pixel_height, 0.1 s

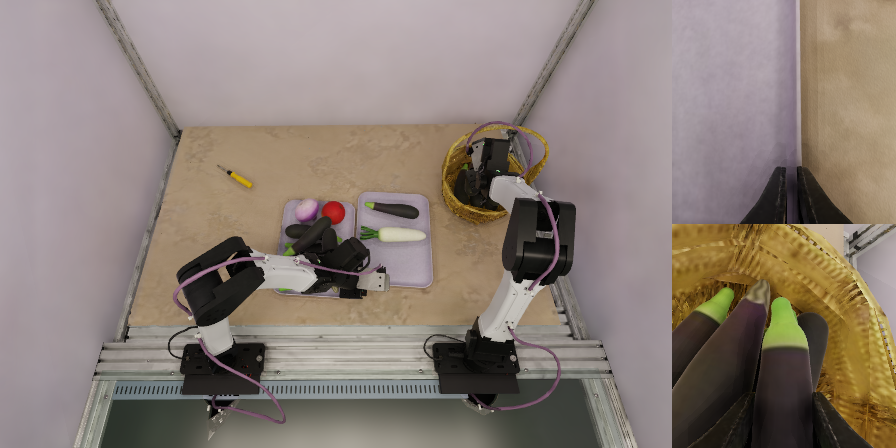R 423 856 653, 32 69 64, 87 -48 8, 29. L 76 934 351, 59 79 17, -7 26 -96, 9. Camera 954, -1 87 49, 100 1 0

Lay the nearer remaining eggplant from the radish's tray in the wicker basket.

R486172099504502498471 L368284016499500502495
